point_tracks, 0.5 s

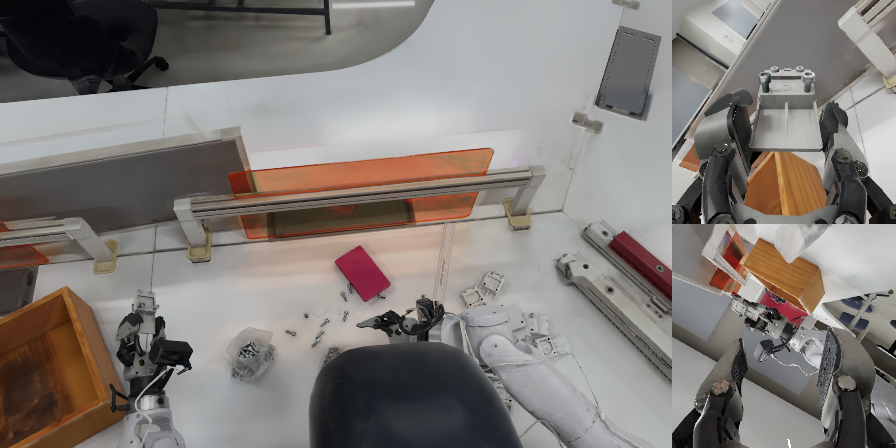R 53 223 1023, -83 12 55, 18 98 5, 56. L -374 189 1034, -19 -89 42, 63 21 74, 49. Camera 1257, -2 -50 -87
0: (420.6, 339.8, 0.957)
1: (360.2, 320.7, 1.021)
2: (367.2, 359.1, 1.025)
10: (146.6, 383.2, 0.984)
11: (159.4, 322.1, 1.059)
12: (127.7, 319.4, 1.008)

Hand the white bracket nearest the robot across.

0: (449.8, 345.2, 0.963)
1: (389.1, 331.5, 1.035)
2: (402.1, 367.7, 1.042)
10: (121.5, 382.4, 0.976)
11: (121.1, 323.4, 1.044)
12: (108.5, 323.2, 1.027)
